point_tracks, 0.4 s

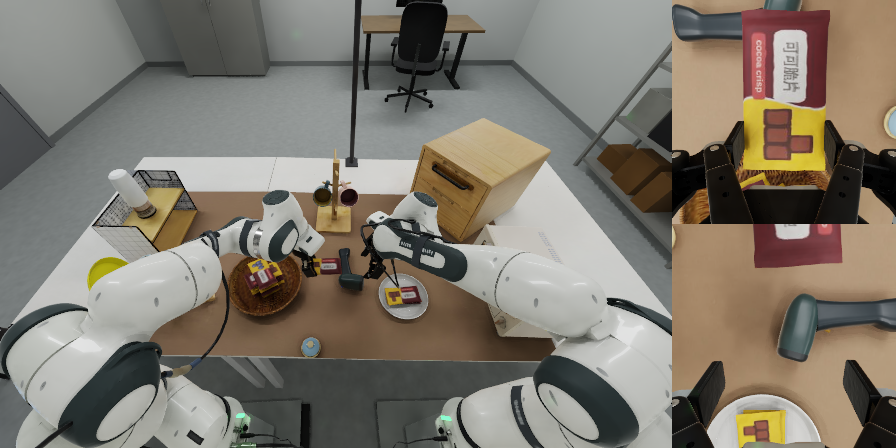R 98 147 934, -39 62 68, -3 -75 66, 87. L -78 147 936, 21 63 75, 10 75 -66, 66. Camera 964, -1 -65 -76
0: (381.9, 247.1, 0.852)
1: (366.0, 280.3, 0.899)
2: (363.0, 253.8, 0.970)
10: (302.9, 246.7, 0.846)
11: (314.0, 277.4, 0.907)
12: (312.9, 256.2, 0.964)

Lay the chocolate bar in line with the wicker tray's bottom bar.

0: (399.9, 257.1, 0.870)
1: (384.8, 289.7, 0.916)
2: (379.3, 262.8, 0.987)
10: (280.6, 250.9, 0.848)
11: (295.1, 274.3, 0.926)
12: (293.3, 263.1, 0.955)
